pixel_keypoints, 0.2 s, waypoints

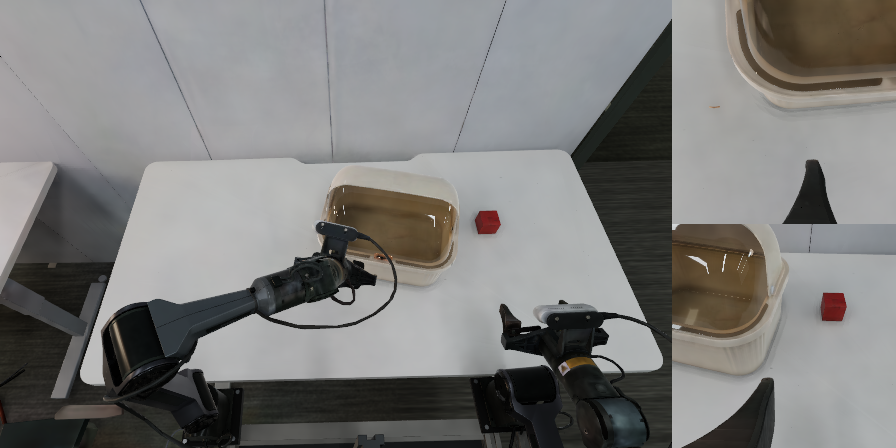R 361 157 697, -1 -46 89, 100 -6 -3, 99. L 11 94 820, 19 3 98, 96 20 -19, 55. Camera 959, -2 -53 -85

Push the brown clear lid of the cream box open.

L513569516535564516505554512
